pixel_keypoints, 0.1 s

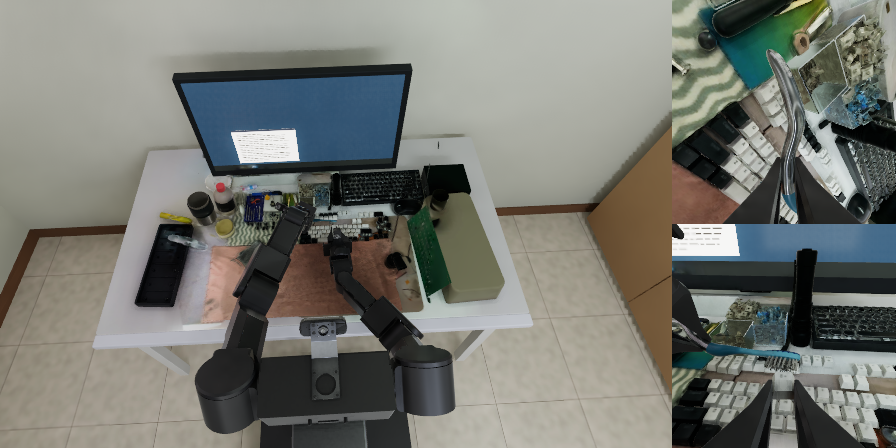R -6 22 1442, -14 -74 65, 99 -13 7, 16. L -105 -23 1466, 14 0 99, 42 -91 -6, 10. Camera 1294, -1 -55 -84

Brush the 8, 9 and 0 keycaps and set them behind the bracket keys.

R503546500496509503502508502 L454486503462484503461491503
